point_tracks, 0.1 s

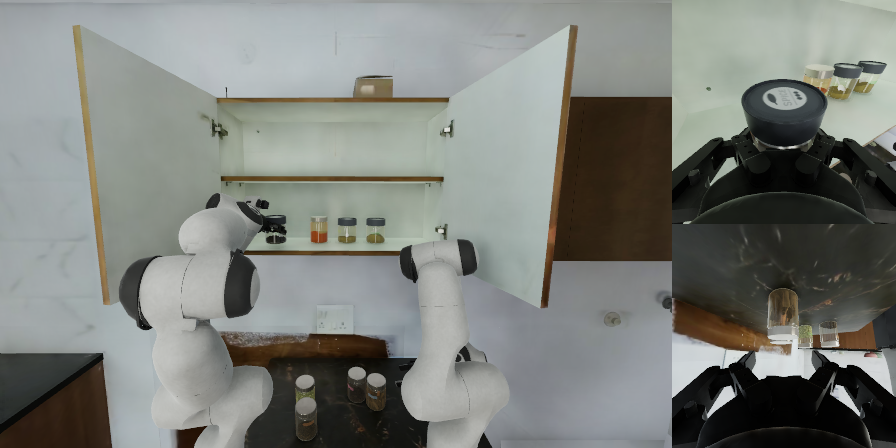R 253 607 1083, -83 37 41, -37 18 -91, 85. L -248 31 1115, 40 29 87, 90 6 -43, 81. Camera 919, 0 -99 -14
0: (428.5, 371.3, 1.034)
1: (401.3, 367.0, 1.131)
2: (397.1, 385.0, 1.036)
10: (256.8, 222.9, 1.011)
11: (285.9, 232.5, 1.093)
12: (266.2, 230.7, 1.137)

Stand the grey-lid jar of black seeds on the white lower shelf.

0: (428.3, 380.6, 1.055)
1: (401.0, 375.8, 1.150)
2: (397.7, 394.5, 1.053)
10: (269.1, 217.8, 1.095)
11: (292.0, 227.1, 1.185)
12: (278.8, 226.1, 1.214)
